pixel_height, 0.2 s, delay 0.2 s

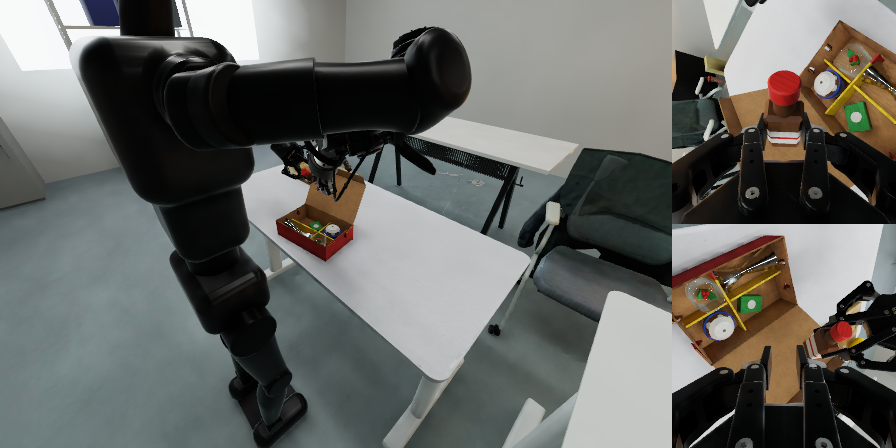R -47 353 701, -17 75 64, -44 -64 63, 25. L -71 390 823, 71 61 -35, -69 71 -14, 37. Camera 602, 1 58 82, 100 -1 0

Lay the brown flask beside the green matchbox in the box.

R319198212486525522494 L314180201523525494463
